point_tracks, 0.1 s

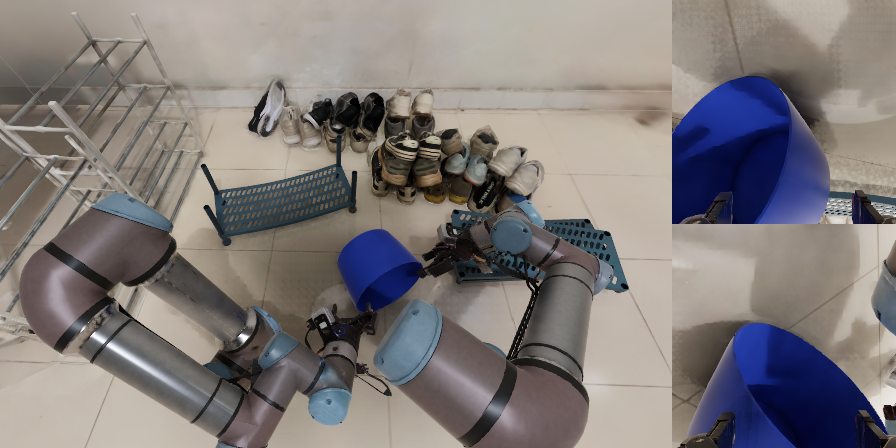R 246 123 898, -69 46 55, -39 40 -83, 88. L 44 224 856, 19 -39 90, -96 11 25, 88. Camera 1000, -2 -56 -83
0: (458.7, 249.1, 0.832)
1: (423.9, 257.3, 0.943)
2: (417.6, 276.3, 0.854)
10: (344.7, 336.4, 0.748)
11: (333.2, 306.1, 0.869)
12: (371.2, 304.5, 0.843)

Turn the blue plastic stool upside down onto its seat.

0: (457.9, 251.5, 0.832)
1: (422.5, 258.6, 0.943)
2: (416.6, 278.5, 0.854)
10: (346.7, 337.9, 0.752)
11: (334.9, 306.2, 0.872)
12: (373.0, 305.4, 0.845)
